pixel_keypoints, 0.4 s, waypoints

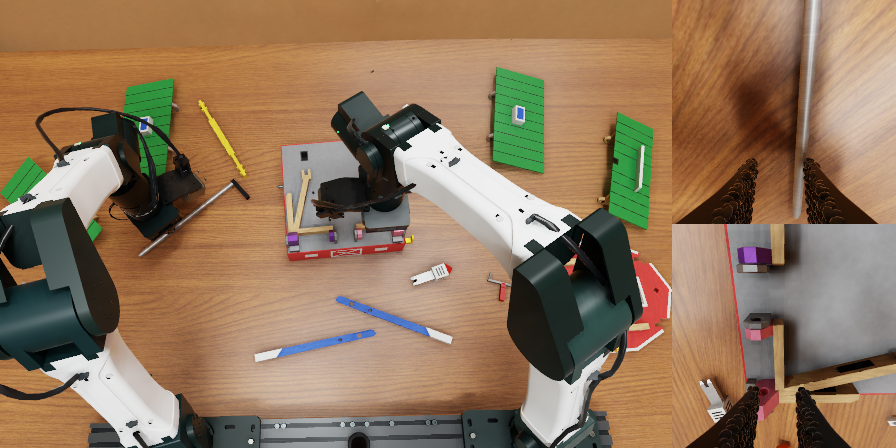R 69 -14 739, -1 33 94, -9 -94 33, 21. L -313 -3 821, -1 33 95, 67 70 -23, 29. Camera 789, 0 -35 -94

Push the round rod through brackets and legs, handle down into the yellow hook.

R550442500543507499540468501 L295450449333510452316478457
